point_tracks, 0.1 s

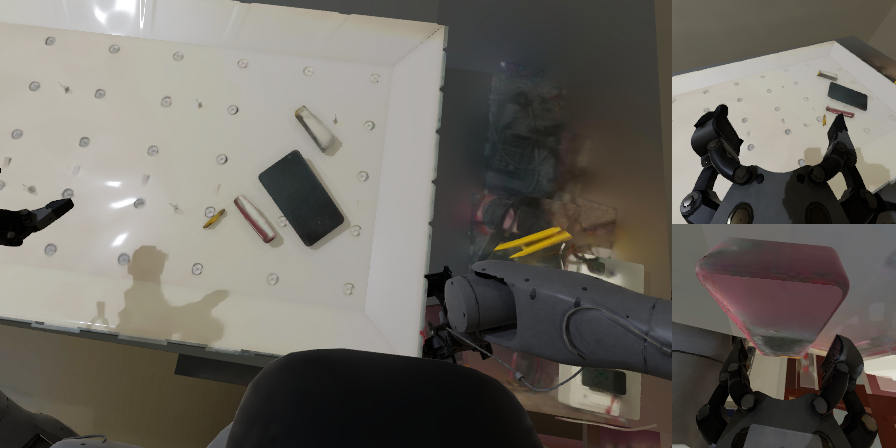R 212 239 815, -1 54 84, 98 -18 12, 107. L -403 -65 585, 48 -72 49, 87 47 -15, 121. Camera 879, 0 -27 -96
0: (466.2, 330.5, 0.714)
1: (417.1, 359.8, 0.807)
2: (481.6, 344.9, 0.823)
10: (-47.3, 242.1, 0.526)
11: (75.6, 199.8, 0.575)
12: (-4.6, 151.6, 0.596)

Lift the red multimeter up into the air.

0: (463.1, 331.3, 0.718)
1: (414.5, 360.6, 0.811)
2: (479.1, 345.8, 0.827)
